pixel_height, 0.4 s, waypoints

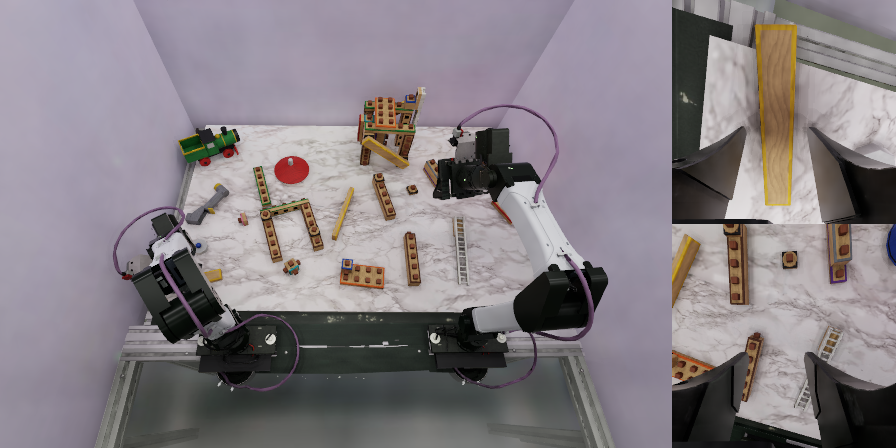R 313 729 510, -22 78 58, 96 8 25, 61. L -409 919 317, -48 87 -13, -27 0 96, 64. Camera 939, 2 87 48, 100 -2 0

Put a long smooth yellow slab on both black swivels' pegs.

R447191210500500500499 L184281022500501500446
